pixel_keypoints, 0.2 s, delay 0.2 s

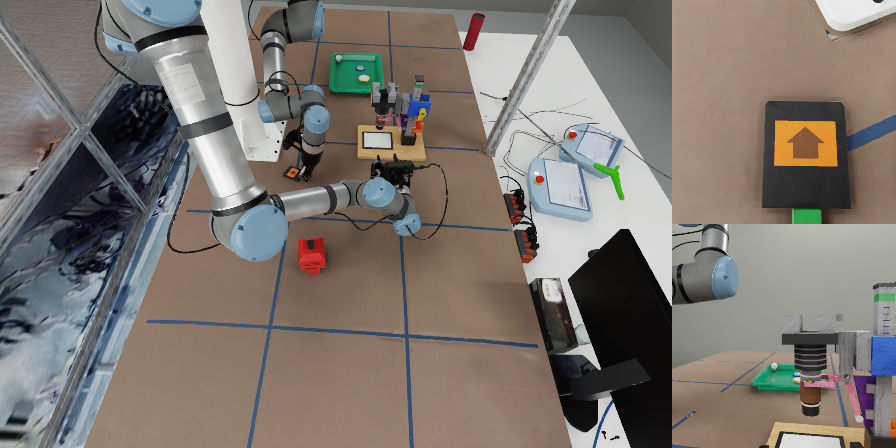R 173 -227 1175, -10 -75 66, 99 -9 4, 54. L -112 -183 1321, -18 47 87, 47 -73 49, 22. Camera 1005, 1 -57 -82

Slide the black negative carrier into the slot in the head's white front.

R557436500539403500562400500 L475399499473427495469432503
